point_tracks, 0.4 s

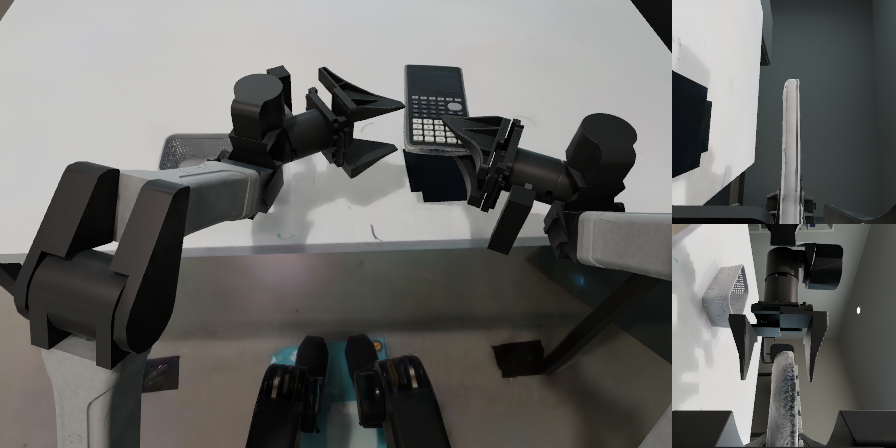R 154 -131 654, -91 -33 24, 1 -62 -79, 20. L 77 -131 661, 87 -36 33, 4 -63 -78, 73. Camera 614, 1 -60 -80
0: (539.2, 153.6, 0.624)
1: (446.7, 139.0, 0.669)
2: (452.4, 116.5, 0.638)
10: (314.8, 156.7, 0.622)
11: (396.5, 101.3, 0.625)
12: (388.0, 154.0, 0.697)

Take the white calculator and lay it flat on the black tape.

0: (539.2, 153.5, 0.624)
1: (448.1, 133.6, 0.662)
2: (451.0, 122.2, 0.646)
10: (331.5, 150.6, 0.626)
11: (412.3, 94.1, 0.627)
12: (403.2, 146.6, 0.700)
